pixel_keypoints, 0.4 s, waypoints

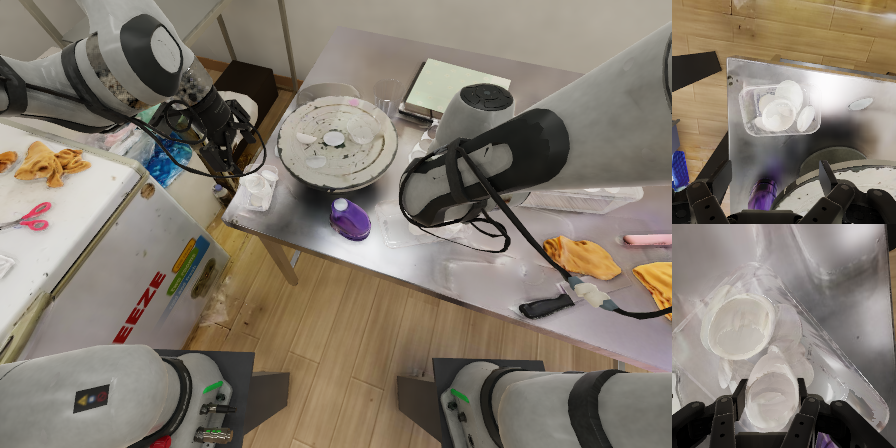R 208 -25 716, 1 43 90, -52 77 -36, 54. L -203 -149 668, 29 47 83, 21 -88 42, 89. Camera 688, -2 -44 -90

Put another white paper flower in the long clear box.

R602439508591472496585488516 L378343499419375502403434497
